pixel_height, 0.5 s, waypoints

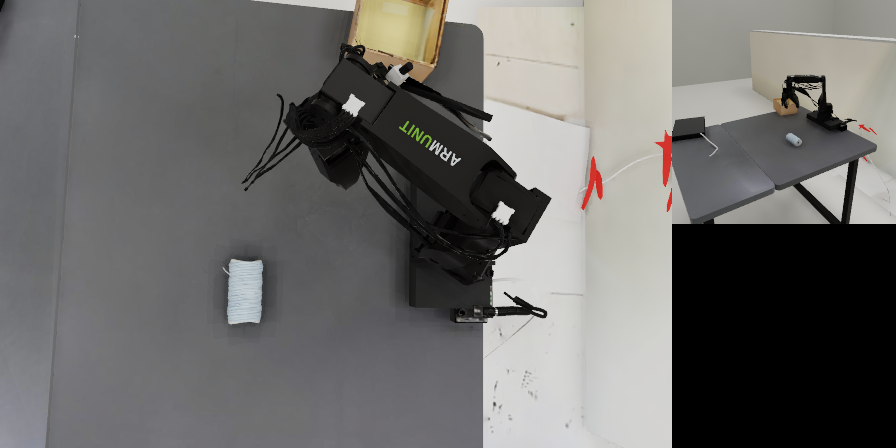R 41 328 90, 1 100 -2, 61 -3 -79, 35. Camera 416, 15 98 11, 99 -15 0

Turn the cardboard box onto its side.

R392054079499581499501
